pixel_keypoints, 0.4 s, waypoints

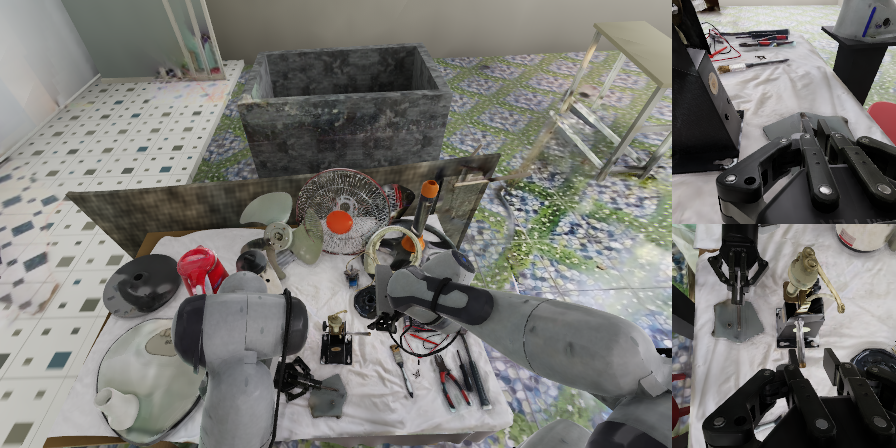R 103 276 951, -52 58 63, 3 -72 69, 31. L -56 483 999, 93 32 17, -12 71 -69, 11. Camera 1108, -3 -69 -72

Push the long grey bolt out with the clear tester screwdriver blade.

R561616500536658497534629503 L443726502481746505482736498
